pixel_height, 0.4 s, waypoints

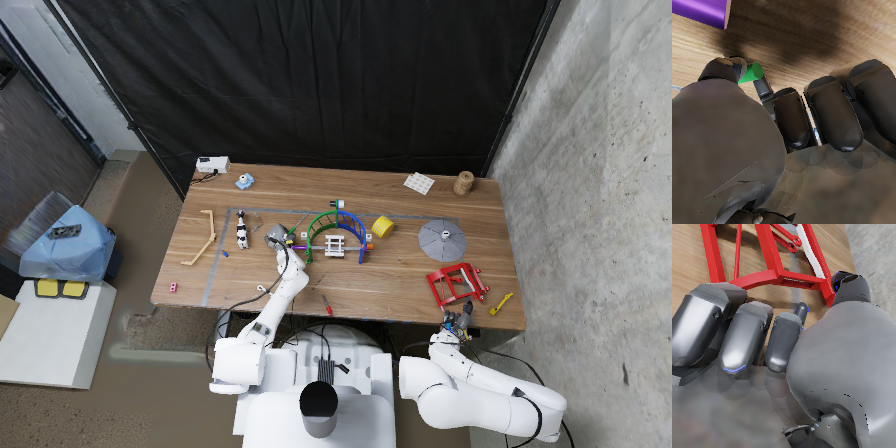R 494 1298 430, 25 0 97, 1 -100 0, 36, tips -75 -140 230, -71 -185 231, -31 -138 134, -12 -143 127, 7 -146 125. L -190 1368 774, 26 88 39, -84 0 54, 11, tips -48 160 217, -49 181 218, -18 147 127, 0 153 117, 17 159 112. Camera 1378, 1 86 51, 100 -1 0

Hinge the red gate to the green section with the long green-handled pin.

R466302069500500500502i500501500l500500500 L290233010500500500489r500500500
